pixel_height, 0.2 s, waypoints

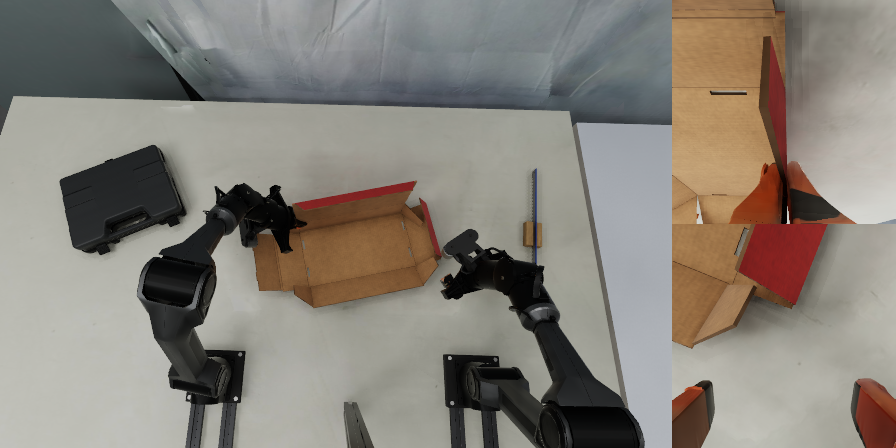R 285 876 162, -14 97 19, 84 1 54, 78. L -87 904 293, 59 80 11, -21 1 98, 3. Camera 971, 0 95 31, 100 0 0

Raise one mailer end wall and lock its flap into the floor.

R457281095504509500513 L300223066500500500497
